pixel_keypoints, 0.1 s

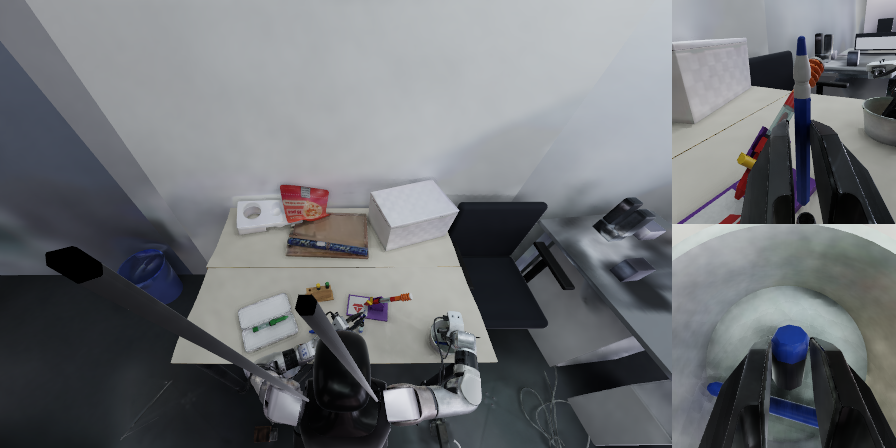R 411 423 957, 4 31 95, 99 11 -8, 16. L 91 319 877, 83 -49 25, 54 63 -55, 7. Camera 1019, 0 -66 -75

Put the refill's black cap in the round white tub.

R620673502605667501610668502 L497669500527641503525635497
